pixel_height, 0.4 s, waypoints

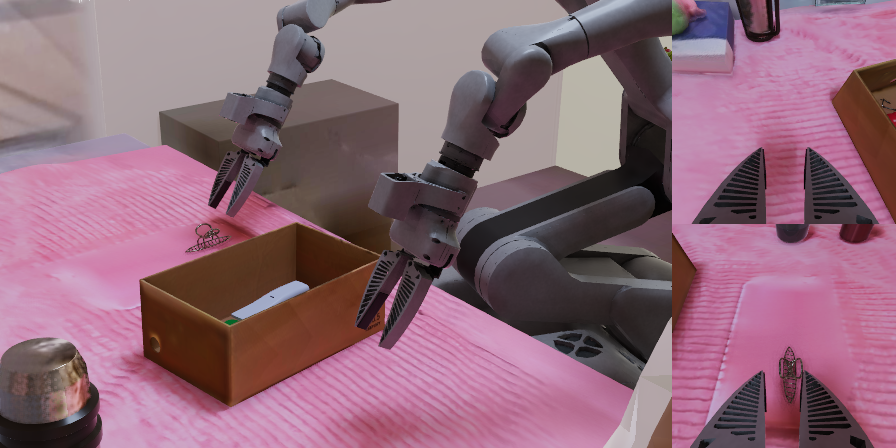R -215 749 1901, -43 83 -37, -66 0 75, 48. L 55 682 1275, -43 87 -23, -48 0 88, 53. Camera 833, 0 38 92, 100 0 0

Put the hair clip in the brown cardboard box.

R216215062500501498521 L376328151500500500501
